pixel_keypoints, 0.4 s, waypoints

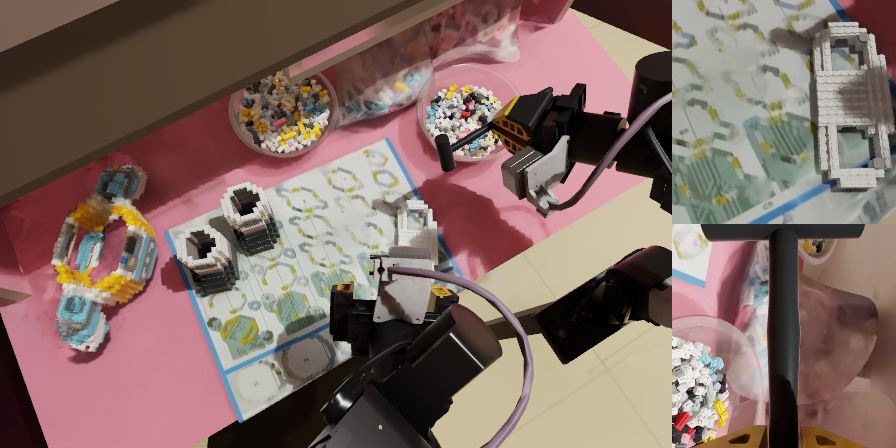R 211 -127 610, -74 -29 60, -35 -60 -72, 10. L 66 83 591, 3 -46 89, 100 4 -1, 87. Camera 728, 0 -28 -96

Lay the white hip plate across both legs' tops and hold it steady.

R779364515677340496676323506 L593694540621594533533592529
